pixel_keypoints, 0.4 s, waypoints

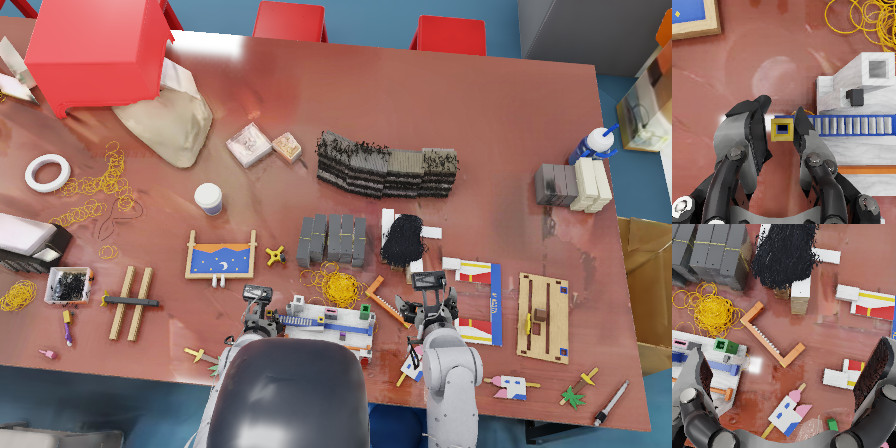R 202 163 1211, -8 -46 88, 100 -7 5, 121. L -172 232 1363, 9 -31 95, 99 11 -6, 17. Camera 1396, 1 -44 -90

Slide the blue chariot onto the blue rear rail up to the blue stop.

L427668500441634500433632499
